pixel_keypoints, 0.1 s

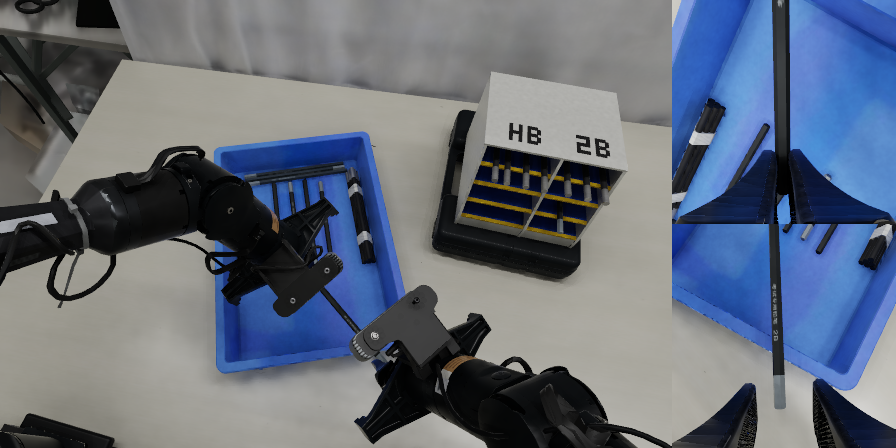R 65 151 504, -32 9 94, 77 -56 31, 29. L -42 58 587, 33 37 87, -74 68 -1, 7. Camera 654, 0 -49 -87

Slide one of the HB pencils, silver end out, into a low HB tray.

R615743512539727508573680511 L423519499463573499473557499
